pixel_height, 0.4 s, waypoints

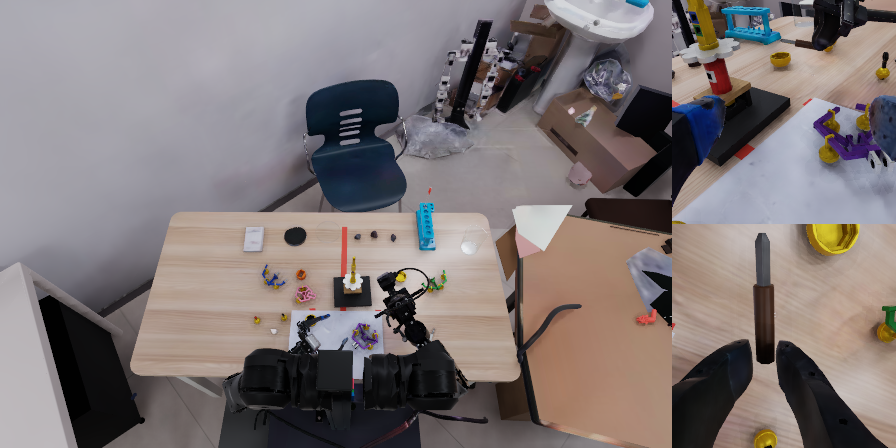R 177 1186 457, 8 87 49, 86 -31 41, 9. L -17 1151 353, 78 -6 62, 63 12 -77, 80. Camera 1249, -1 85 53, 100 2 0

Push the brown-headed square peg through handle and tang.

R395296065507477492491 L337328099500499501501
